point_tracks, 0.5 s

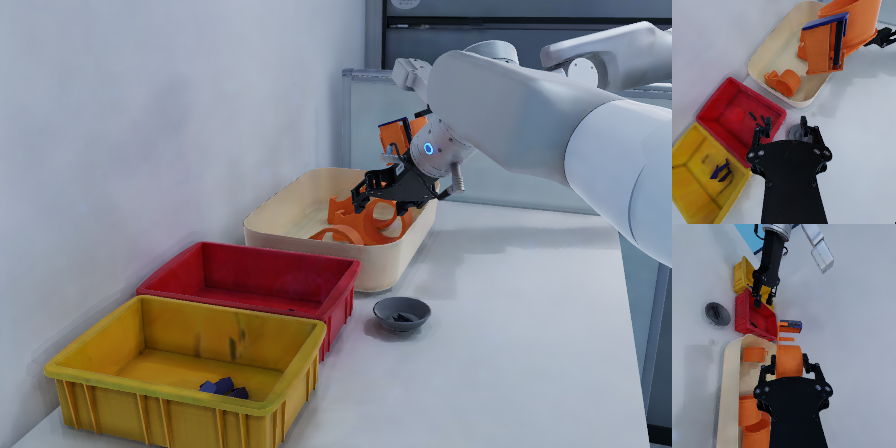R 139 -133 1030, -85 34 -39, -33 -94 -10, 49. L 58 -26 894, -34 37 87, 94 4 35, 51. Camera 453, 0 -94 -35
0: (497.9, 107.4, 1.077)
1: (440.9, 153.7, 1.034)
2: (425.9, 107.8, 1.027)
10: (426.6, 160.2, 0.790)
11: (408.6, 204.7, 0.906)
12: (356.6, 201.7, 0.881)

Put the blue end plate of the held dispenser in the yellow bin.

0: (498.1, 108.8, 1.077)
1: (432.7, 139.7, 1.039)
2: (435.3, 125.1, 1.020)
10: (452.1, 122.0, 0.816)
11: (432.7, 171.2, 0.932)
12: (381.2, 164.0, 0.909)
